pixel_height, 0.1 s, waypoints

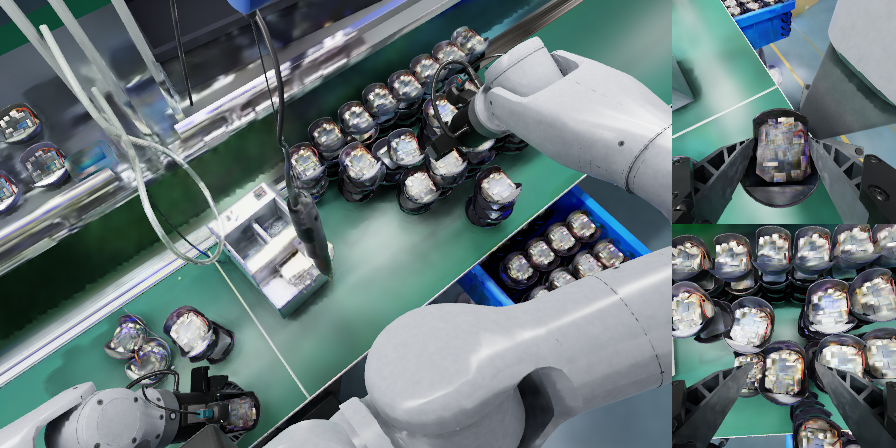R 203 679 456, -17 95 27, 84 0 55, 70. L -168 788 0, 53 85 8, 14 1 -99, 58. Camera 841, -1 92 40, 100 1 0

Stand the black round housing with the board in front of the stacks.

R444150145499502500499 L275395055500479498490
